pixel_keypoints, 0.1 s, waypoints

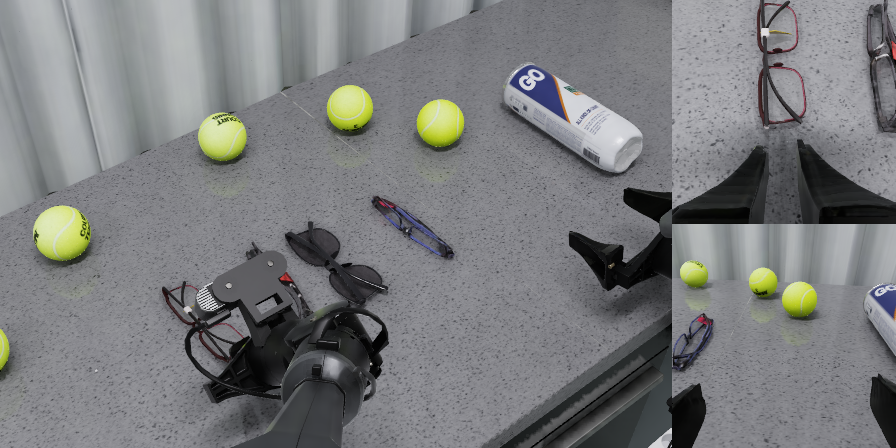R 317 -4 974, -62 -40 68, 77 -48 42, 100. L -87 137 865, -39 17 90, 80 -42 43, 17. Camera 724, 0 -74 -67

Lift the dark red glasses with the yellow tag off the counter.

L449679482414672480387695480
